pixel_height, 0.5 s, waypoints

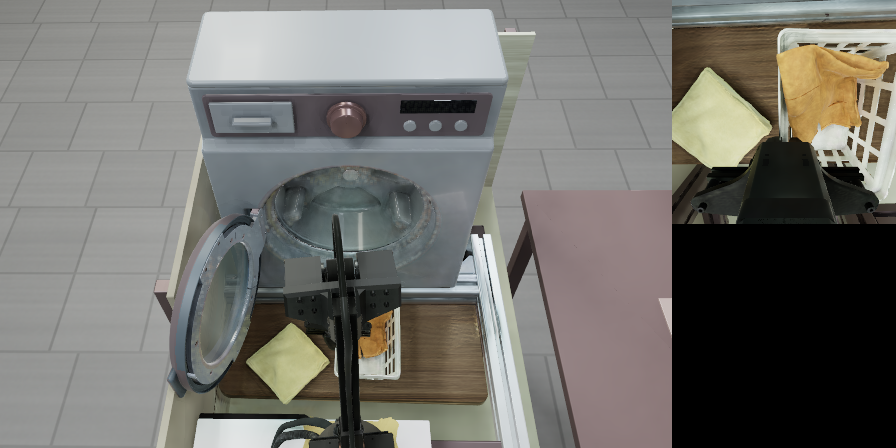R -16 853 409, 0 100 1, 100 0 -5, 7. Camera 927, -2 80 60, 100 2 0

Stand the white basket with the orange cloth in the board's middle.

R334346063499500500493
